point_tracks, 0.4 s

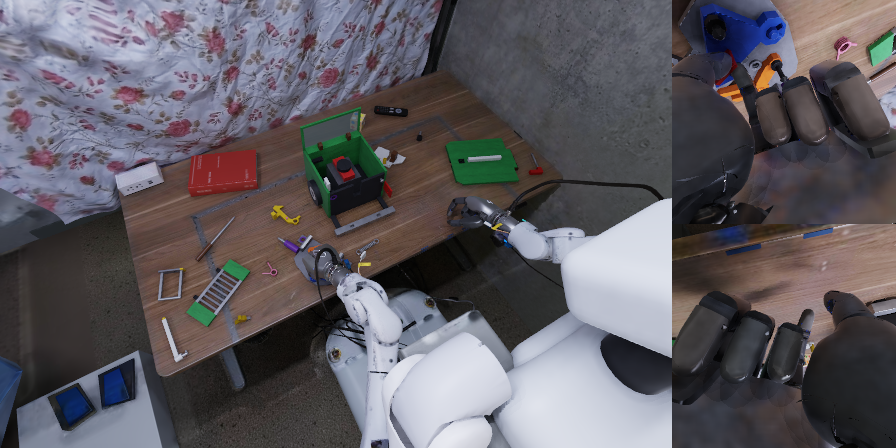R 368 -20 1075, -49 37 79, -21 83 -52, 17, tips -59 -148 230, -59 -174 228, -25 -142 141, -5 -144 132, 11 -151 128. L -24 129 1005, -6 46 89, -86 -48 19, 2, tips -63 158 210, -65 171 215, -35 149 126, -22 154 116, -3 163 109. Camera 963, 0 -51 -86
0: (479.9, 202.3, 0.980)
1: (449.3, 213.3, 1.084)
2: (448.9, 222.5, 1.065)
3: (-0.059, -0.148, 0.230)
4: (-0.059, -0.174, 0.228)
5: (-0.025, -0.142, 0.141)
6: (-0.005, -0.144, 0.132)
7: (0.011, -0.151, 0.128)
10: (330.0, 251.2, 0.899)
11: (325.1, 264.7, 1.007)
12: (331.2, 268.3, 1.003)
13: (-0.063, 0.158, 0.210)
14: (-0.065, 0.171, 0.215)
15: (-0.035, 0.149, 0.126)
16: (-0.022, 0.154, 0.116)
17: (-0.003, 0.163, 0.109)

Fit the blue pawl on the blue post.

0: (477.4, 199.4, 0.986)
1: (447.0, 209.8, 1.091)
2: (446.4, 219.5, 1.071)
3: (-0.059, -0.149, 0.229)
10: (330.0, 250.9, 0.900)
11: (323.2, 263.2, 1.009)
12: (333.3, 269.2, 1.002)
13: (-0.063, 0.157, 0.210)
